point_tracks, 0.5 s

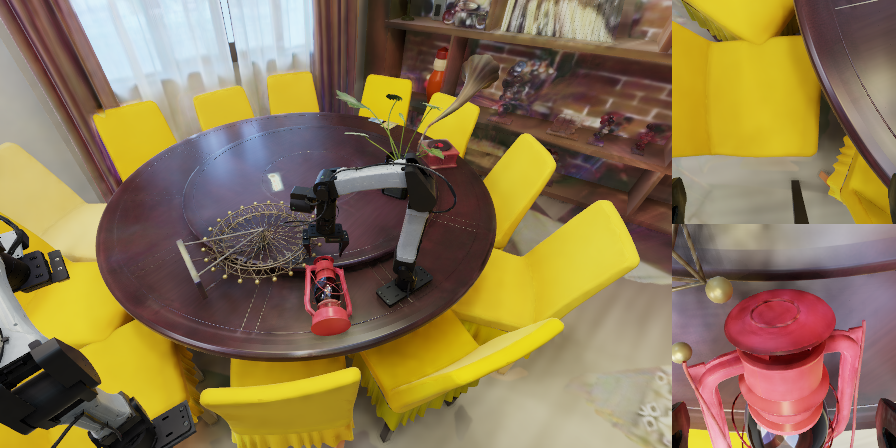R -35 90 991, -4 84 54, 99 -2 11, 90. L -627 130 662, -30 39 87, 81 -37 45, 98. Camera 861, 0 -76 -65
0: (325.8, 220.4, 0.926)
1: (307.2, 253.4, 0.985)
2: (342.4, 252.4, 0.997)
10: (0.1, 271.1, 0.558)
11: (69.3, 273.9, 0.689)
12: (-1.1, 299.7, 0.636)

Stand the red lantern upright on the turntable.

0: (322.5, 220.7, 0.929)
1: (306.4, 251.3, 1.002)
2: (340.8, 248.4, 1.011)
10: (0.1, 271.0, 0.558)
11: (69.3, 273.8, 0.689)
12: (-1.1, 299.6, 0.636)
